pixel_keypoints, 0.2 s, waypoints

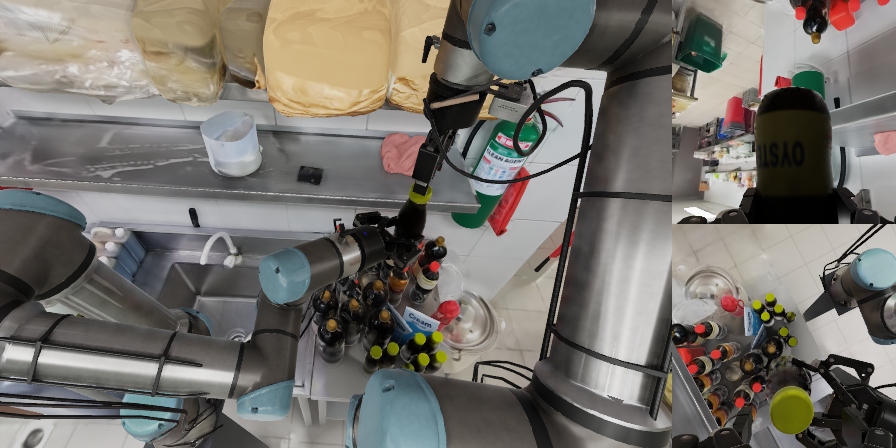R 156 -78 522, -3 65 76, -51 64 -57, 70. L 148 13 634, 75 -21 63, -60 -62 51, 61. Camera 1669, 3 -65 -76

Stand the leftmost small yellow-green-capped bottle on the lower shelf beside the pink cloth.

R627288380609384404591427400 L539514532569485513583503546
